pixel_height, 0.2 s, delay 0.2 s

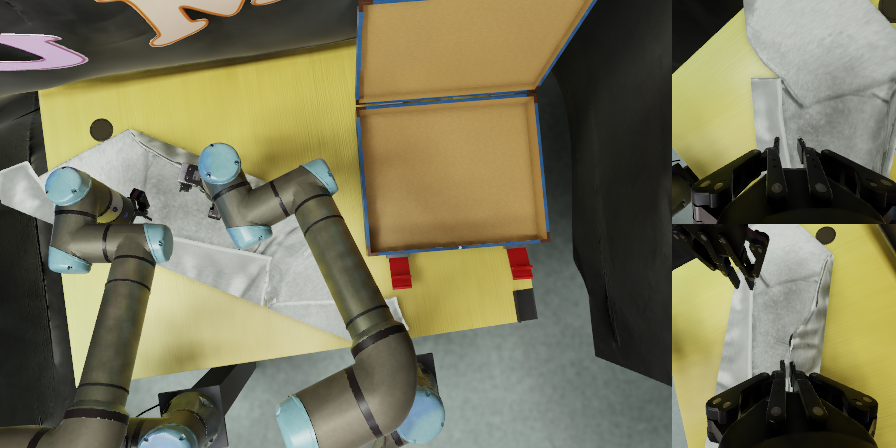R -270 1242 109, -20 97 -11, 23 16 96, 9. L -469 1281 49, 12 98 -18, 37 13 92, 31. Camera 1379, 0 100 4, 100 0 0

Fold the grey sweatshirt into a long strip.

R219217096533504493491 L114184107513451514518
